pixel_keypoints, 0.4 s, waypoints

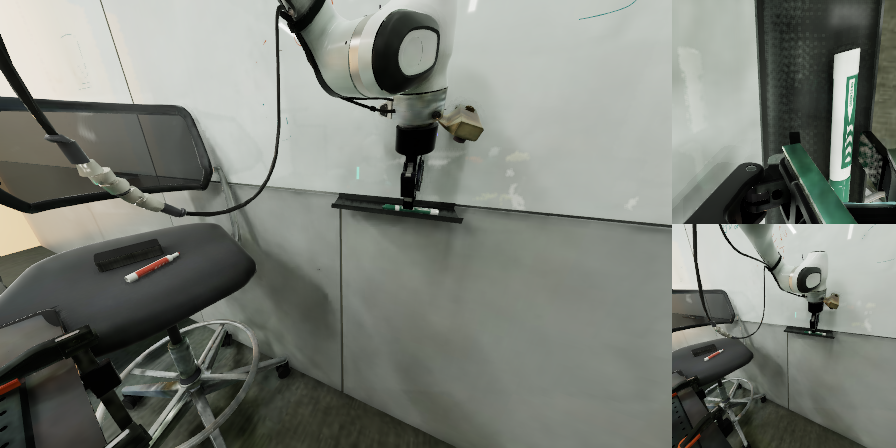R 170 -56 496, 12 80 59, -39 59 -71, 44. Camera 302, -2 -93 -38

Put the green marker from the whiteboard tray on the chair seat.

R578390509575459502572478513
